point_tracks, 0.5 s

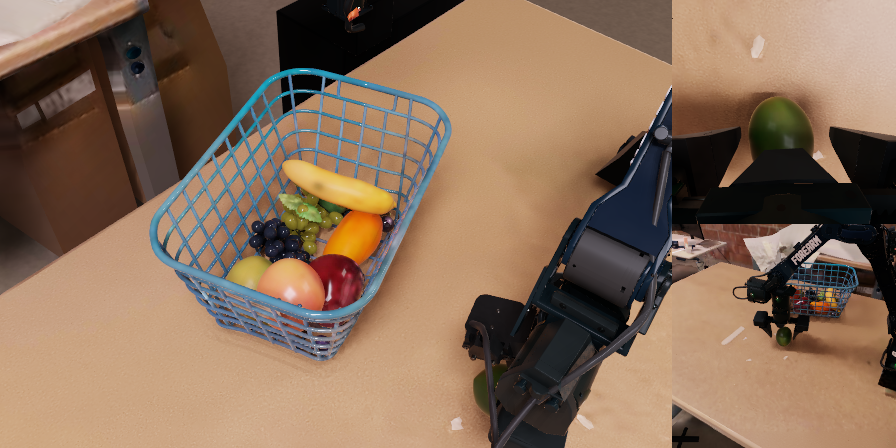R 194 178 700, -9 61 79, -44 69 -58, 79. Camera 678, 1 -67 -74
0: (566.8, 342.4, 0.605)
1: (538.0, 359.4, 0.728)
2: (511.2, 440.1, 0.671)

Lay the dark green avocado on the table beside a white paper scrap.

0: (689.4, 306.1, 0.511)
1: (633.1, 331.4, 0.635)
2: (610.9, 423.7, 0.577)
